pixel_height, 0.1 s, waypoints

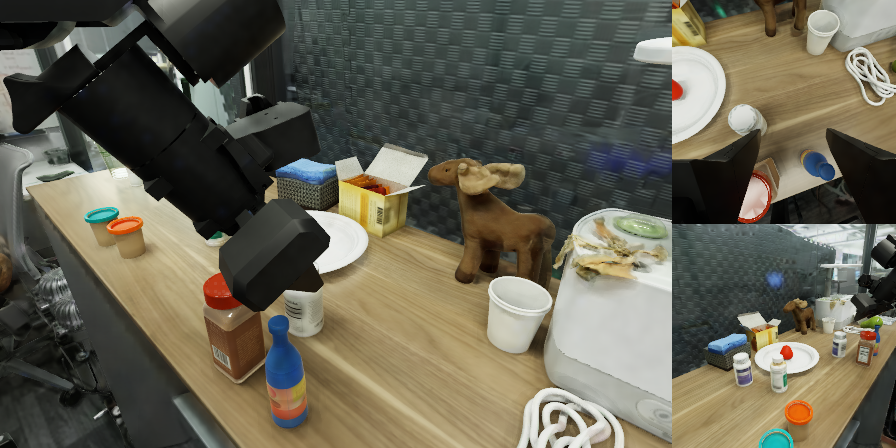R -38 171 269, 50 82 28, 48 0 -88, 61. Camera 308, 0 45 90, 100 1 0

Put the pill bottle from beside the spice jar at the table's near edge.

R289251111494476508501
